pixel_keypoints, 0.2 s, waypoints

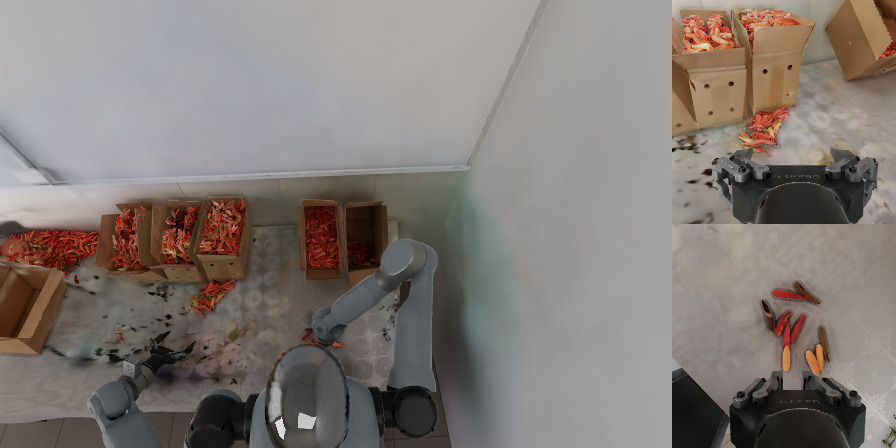R -29 463 1337, 0 54 84, 60 -67 43, 21. L -533 390 1241, 26 -33 91, 95 28 -17, 102. Camera 1446, 1 -55 -83

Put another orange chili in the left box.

R491675505487696502496680506
